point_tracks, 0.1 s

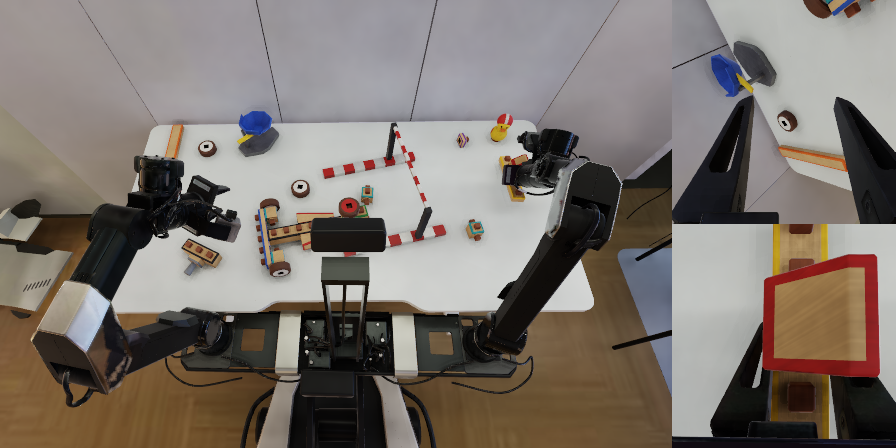R 473 -127 976, 4 -11 99, 100 7 -3, 31. L -240 -49 761, 32 -20 93, -40 86 32, 48. Camera 859, -2 -47 -88
0: (535.3, 175.4, 0.857)
1: (503.1, 175.8, 0.977)
2: (522.5, 177.0, 0.976)
10: (179.7, 210.1, 0.650)
11: (216.0, 214.8, 0.772)
12: (225.7, 186.1, 0.750)

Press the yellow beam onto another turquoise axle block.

0: (524.0, 161.9, 0.806)
1: (497.6, 165.6, 0.926)
2: (505.6, 166.3, 0.925)
10: (179.8, 210.0, 0.650)
11: (216.0, 215.0, 0.772)
12: (225.9, 185.9, 0.750)
